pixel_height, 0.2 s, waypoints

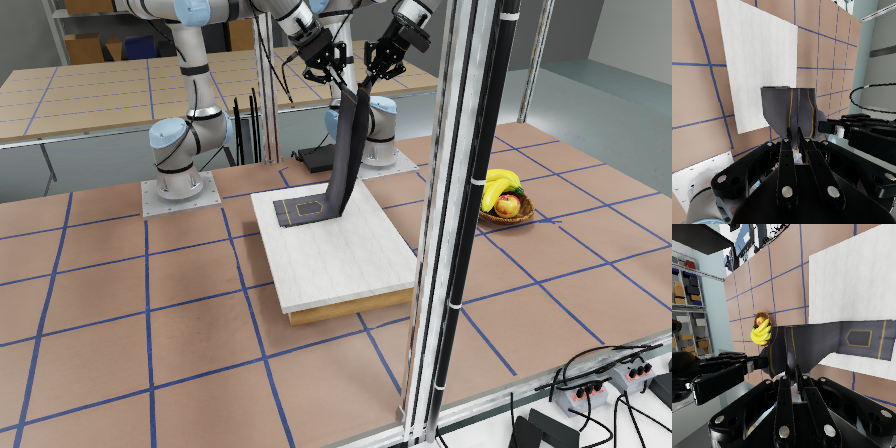R 12 363 1193, 55 82 17, -79 57 -23, 12. L 84 367 1214, -55 82 -16, -79 -57 -23, 12. Camera 815, 0 55 83, 100 0 0

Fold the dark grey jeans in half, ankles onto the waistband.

R345091433500500500488 L372089430500500500489
